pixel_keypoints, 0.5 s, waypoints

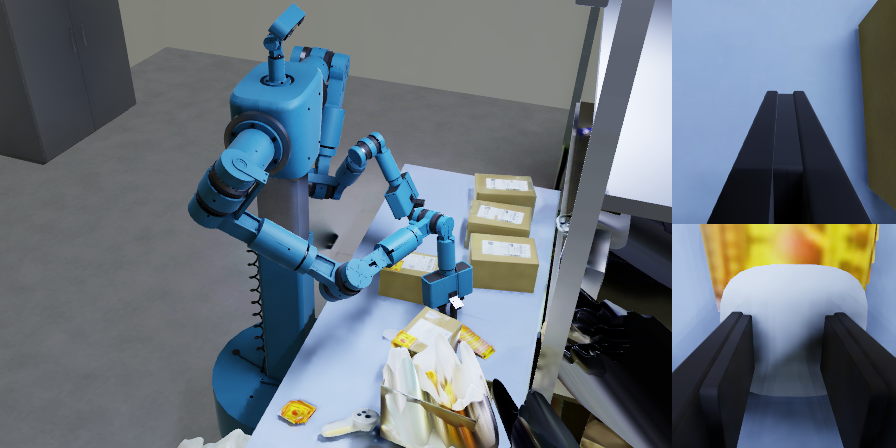R 318 264 1942, 11 87 48, -89 30 -34, 25. L 248 7 2109, 44 84 33, -33 49 -81, 0. Base. Camera 1330, 0 -83 -56

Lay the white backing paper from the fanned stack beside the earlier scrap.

R609584499622629503598644496 L564454500
